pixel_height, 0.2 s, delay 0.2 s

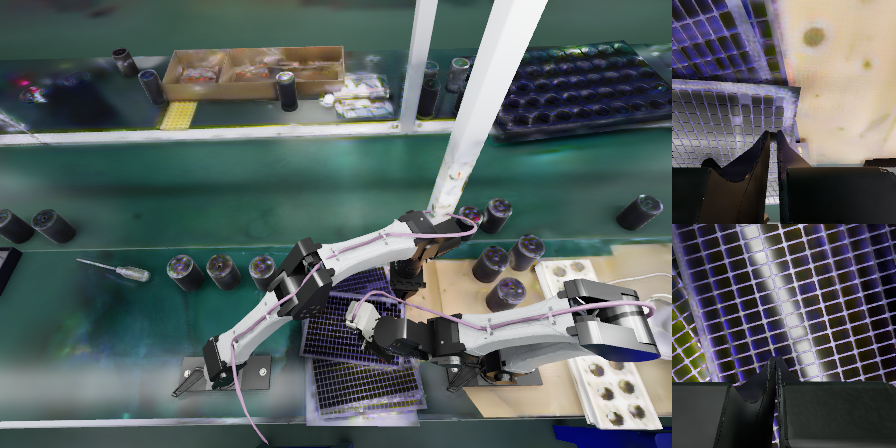R 55 860 215, -67 68 29, 39 0 92, 0. L 143 832 319, -3 100 2, 100 3 -7, 5. Camera 892, -2 84 54, 100 2 0

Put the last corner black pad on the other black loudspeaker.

R370344020499501495500 L401295066501500498495
